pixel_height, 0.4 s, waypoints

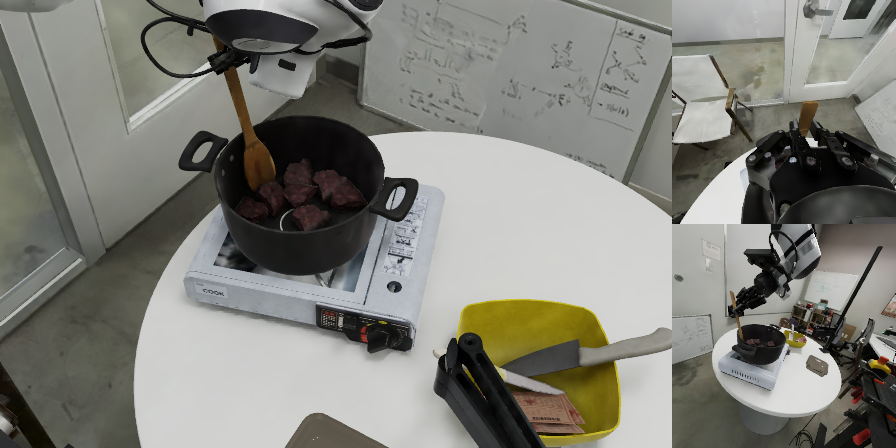R -148 637 878, -52 68 53, 70 -2 71, 23. Camera 941, 0 74 67, 100 0 0

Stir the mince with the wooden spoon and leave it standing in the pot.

R230066296494499497477
